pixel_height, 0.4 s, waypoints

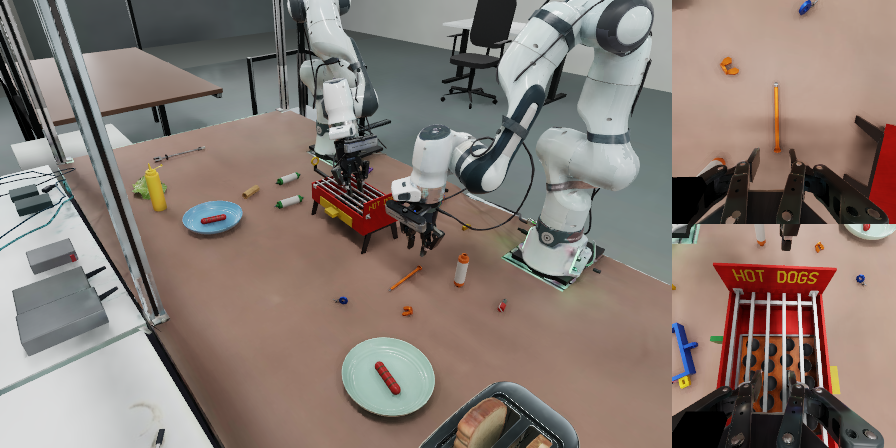R 60 670 1213, 18 92 -34, -82 -5 -57, 36. L 225 707 958, -1 100 7, -69 -5 72, 38. Camera 806, 0 55 84, 100 0 0

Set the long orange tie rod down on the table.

R352172198500499501499 L416250089500500500499
